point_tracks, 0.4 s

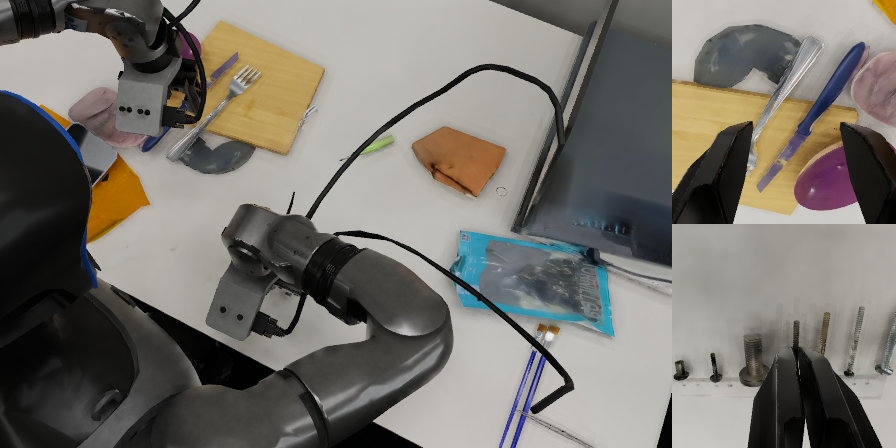R -81 70 755, 0 36 93, -91 -39 15, 3. L -205 -150 762, -1 35 94, -99 -15 4, 49. Camera 756, 0 -35 -94
0: (260.0, 248.9, 0.643)
1: (279.1, 283.6, 0.753)
2: (262.9, 276.4, 0.756)
10: (147.1, 45.6, 0.650)
11: (146.9, 101.5, 0.764)
12: (200.4, 109.5, 0.761)

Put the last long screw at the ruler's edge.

0: (261.7, 249.6, 0.649)
1: (280.0, 283.3, 0.759)
2: (265.8, 276.9, 0.762)
10: (147.2, 45.9, 0.650)
11: (146.8, 101.7, 0.764)
12: (200.5, 109.8, 0.761)
